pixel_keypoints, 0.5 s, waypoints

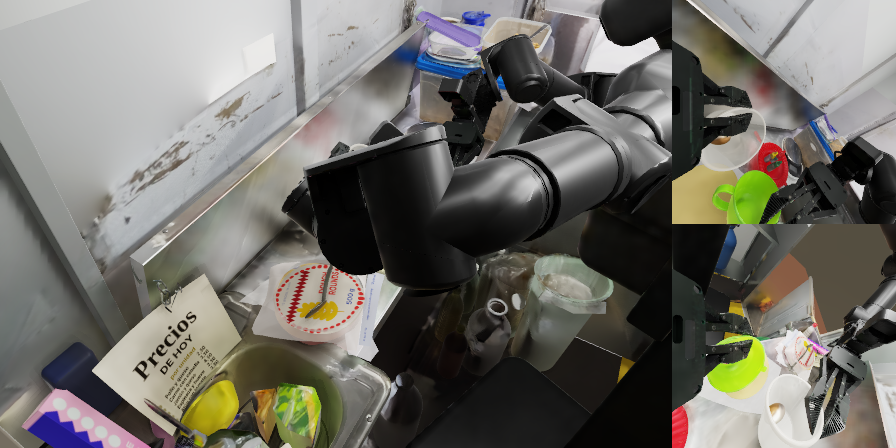R 206 -50 951, -39 91 -15, -75 -22 62, 8. L 26 -144 949, 4 -44 90, 78 58 25, 7. Camera 740, 0 -73 -68

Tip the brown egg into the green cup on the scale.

R614376493601455488593454484 L540418502540386497536374495
